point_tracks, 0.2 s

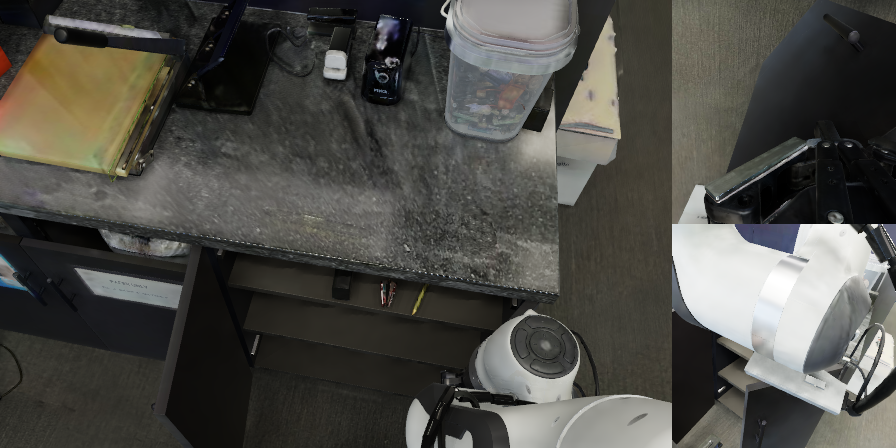R 220 264 910, 1 42 91, -100 -3 3, 0. Camera 1110, 0 -56 -83
0: (493.1, 377.9, 0.801)
1: (481.7, 391.7, 0.910)
2: (469.0, 391.2, 0.910)

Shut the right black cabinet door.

0: (473.5, 370.0, 0.812)
1: (463.1, 378.0, 0.924)
2: (450.6, 378.2, 0.924)
